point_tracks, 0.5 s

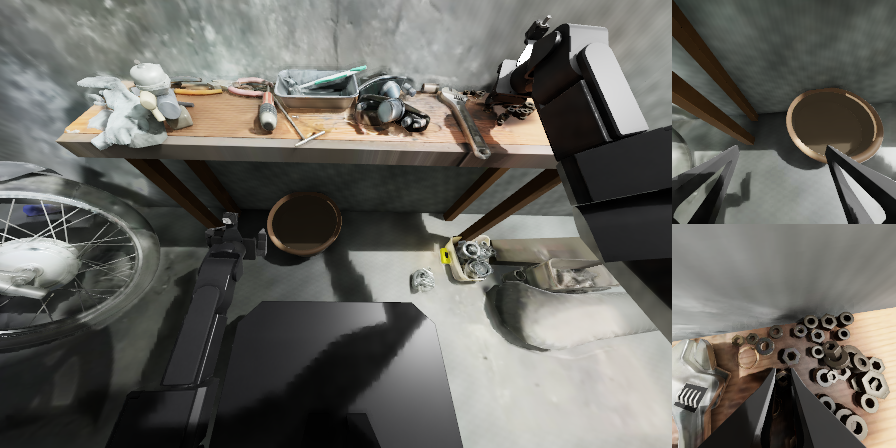R 408 -323 490, 7 -14 99, 99 16 -5, 16. L -271 21 558, -11 -49 86, 98 9 18, 99. Base. Camera 267, 3 -50 -87
0: (538.2, 69.3, 0.372)
1: (485.6, 99.3, 0.491)
2: (499.8, 101.0, 0.489)
10: (229.7, 256.9, 0.454)
11: (265.8, 232.5, 0.569)
12: (223.0, 229.3, 0.547)
base: (0.000, 0.000, 0.000)

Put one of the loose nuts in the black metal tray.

0: (541.8, 66.0, 0.365)
1: (489.1, 99.7, 0.485)
2: (499.5, 100.9, 0.484)
10: (229.8, 257.0, 0.454)
11: (265.9, 232.6, 0.569)
12: (223.1, 229.3, 0.547)
